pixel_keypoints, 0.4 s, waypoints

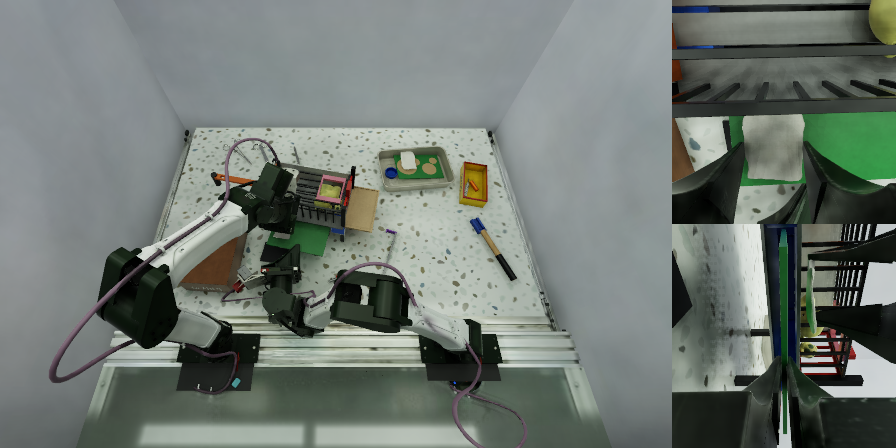R -111 67 855, -6 -86 51, 2 -51 -86, 4. L -143 4 853, 13 0 99, 97 19 -12, 45. Camera 860, 0 -49 -87

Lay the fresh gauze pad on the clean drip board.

R460599500460538496460534504 L432507510455511511437506508
